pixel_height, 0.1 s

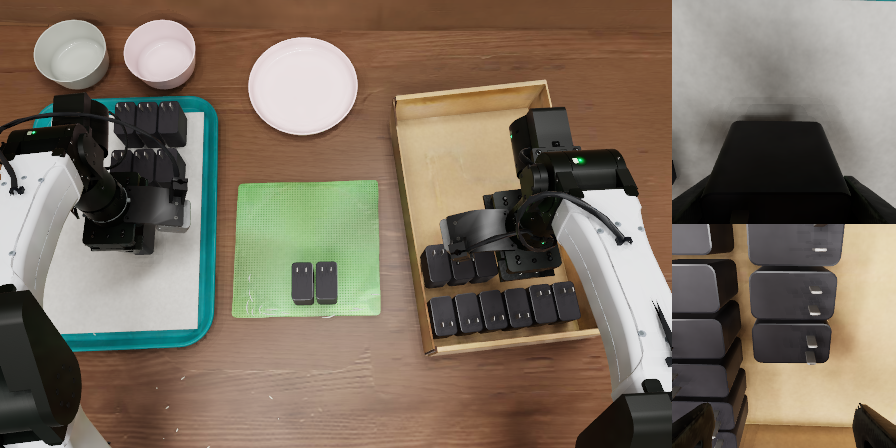R 235 744 187, 1 100 -1, -12 1 99, 67. L -291 800 228, 0 100 -5, 3 -5 -100, 56. Camera 877, 1 96 28, 100 -1 0

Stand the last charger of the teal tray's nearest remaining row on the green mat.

R505247133500500500499 L173237113507498501484
